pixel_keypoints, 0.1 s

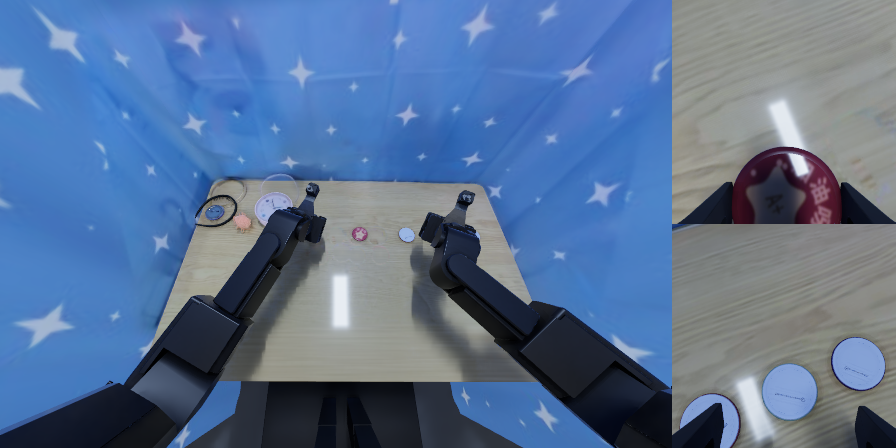R 287 7 582, 29 -20 94, 91 36 -20, 62. L -66 -1 619, 22 -3 98, 92 33 -20, 50. Base. Camera 613, 1 -50 -87

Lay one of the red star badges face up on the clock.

R614521500588495501621513499 L451491497472492506464487491 B500500500
